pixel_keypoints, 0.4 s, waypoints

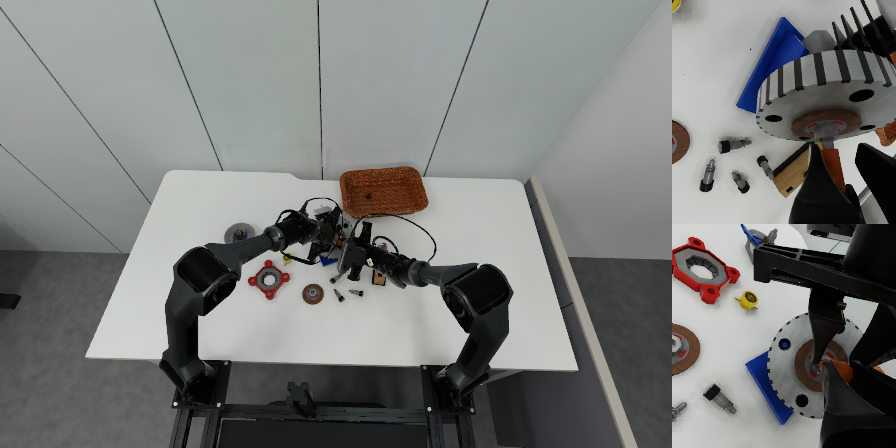R 18 56 988, -64 -25 72, 26 -96 -10, 16. L -5 39 1012, 36 15 92, 48 -87 -4, 34. Camera 1014, 2 -52 -85

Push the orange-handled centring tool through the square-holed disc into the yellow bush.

R534548509505533508506523509 L477512474500507478489535477
